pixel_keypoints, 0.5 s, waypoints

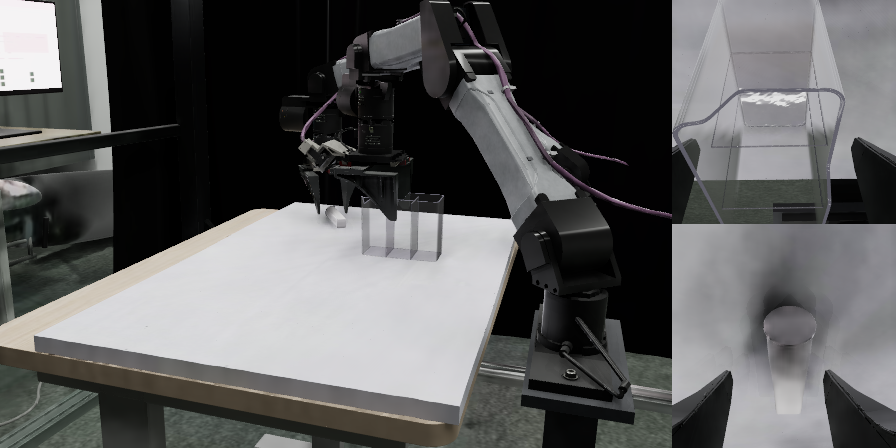R -9 -35 1336, 0 97 24, 97 -5 22, 52. L 98 -28 1108, 0 97 25, 32 -24 92, 87. Camera 320, 1 -97 -24

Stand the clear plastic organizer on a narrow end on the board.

R498400502483490500515488499 L560381503566479501552499500
